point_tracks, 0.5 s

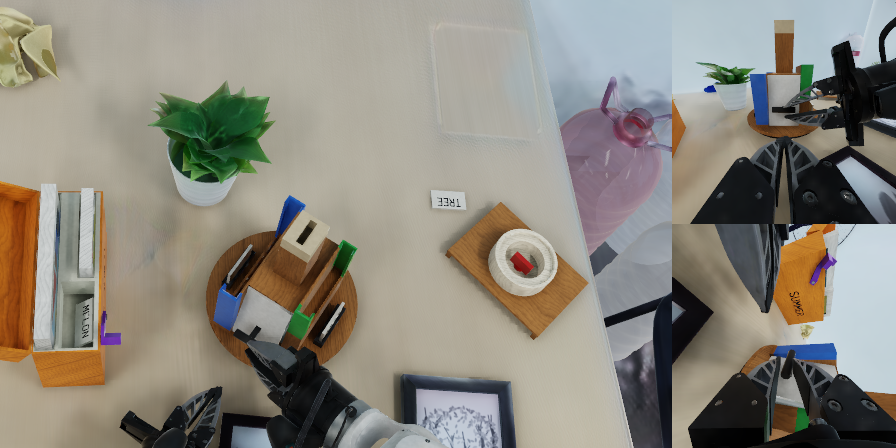R -101 165 1154, -73 -49 47, 6 -74 -67, 15. L -157 222 1126, 45 -61 66, 85 52 -9, 0. Camera 1170, 19 -46 -87
0: (325.6, 403.9, 1.097)
1: (259.0, 358.5, 1.165)
2: (259.0, 341.3, 1.142)
10: (158.6, 472.3, 1.048)
11: (219.5, 402.0, 1.125)
12: (206.4, 393.5, 1.127)

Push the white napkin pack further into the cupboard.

0: (327.0, 402.7, 1.106)
1: (264.3, 349.2, 1.171)
2: (263.5, 340.6, 1.156)
10: (158.8, 472.1, 1.048)
11: (219.7, 401.8, 1.126)
12: (206.6, 393.3, 1.127)
